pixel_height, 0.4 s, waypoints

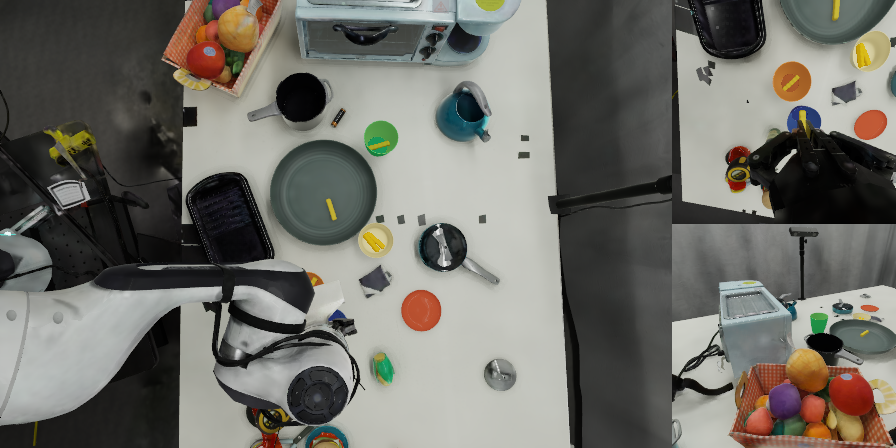R -24 799 -149, -1 100 5, 96 0 27, 9. Camera 938, 0 100 7, 100 0 0

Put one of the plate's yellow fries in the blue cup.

R330330122494495498491
